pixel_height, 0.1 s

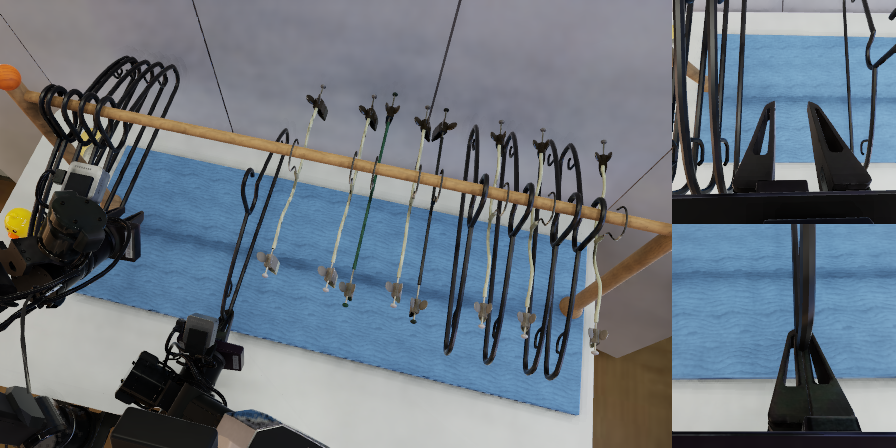R -184 897 241, 22 40 89, 97 0 -24, 4. L -298 693 336, 17 65 74, 98 -1 -22, 27. Camera 982, 0 91 42, 100 0 0

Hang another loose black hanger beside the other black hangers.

R227317085500500500496 L173238245498503502501
